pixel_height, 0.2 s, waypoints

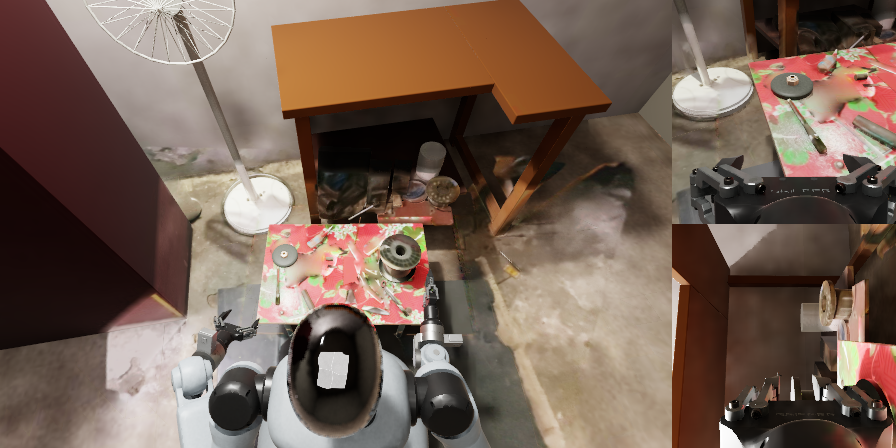R 298 1173 557, 9 2 100, 0 100 -2, 34. L -331 1172 421, 24 59 77, 96 -1 -29, 102. Camera 1293, -2 83 55, 100 2 0

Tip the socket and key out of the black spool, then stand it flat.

R428274127502498500501
